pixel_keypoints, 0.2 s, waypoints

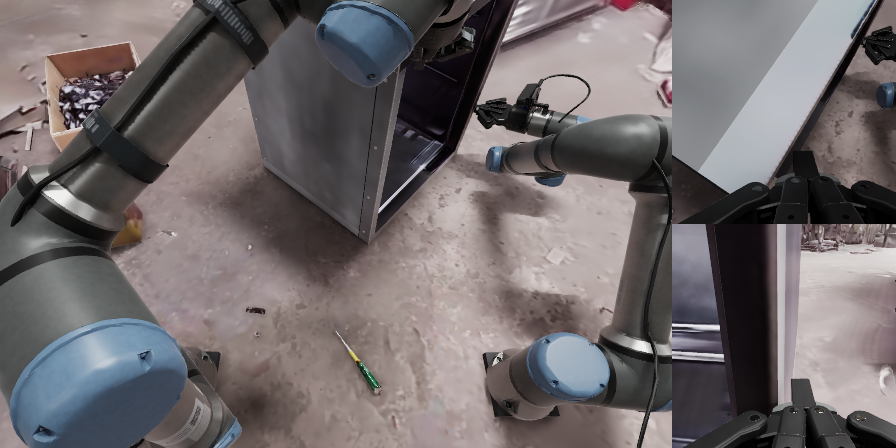R 404 -347 1119, -79 -37 49, 59 -69 42, 0. L 132 -256 587, 9 1 100, 99 14 -9, 1. Camera 938, 1 -53 -85

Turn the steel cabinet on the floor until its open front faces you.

R672344496630333496633327496 L587190501582255501571254500
